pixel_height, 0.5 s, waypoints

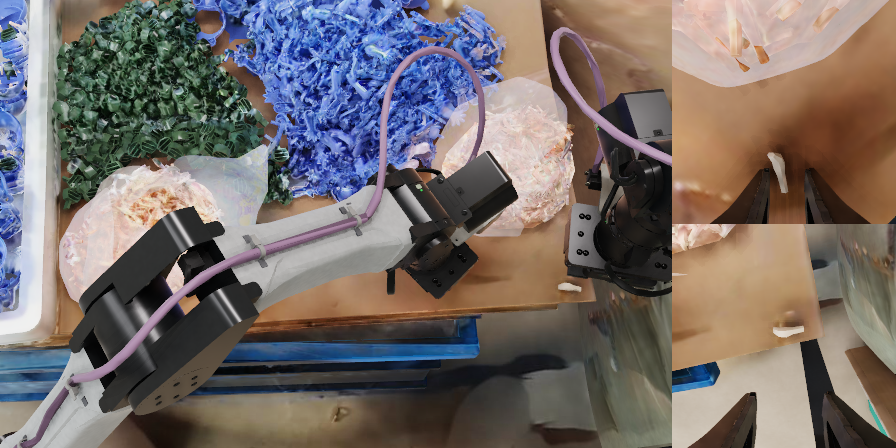R 277 760 238, 0 100 -1, 98 0 -18, 33. L 112 840 278, 19 97 17, 67 0 -74, 18. Camera 854, 0 93 36, 100 0 0

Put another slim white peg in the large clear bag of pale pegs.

R593269094500500500499 L431257010501500500496
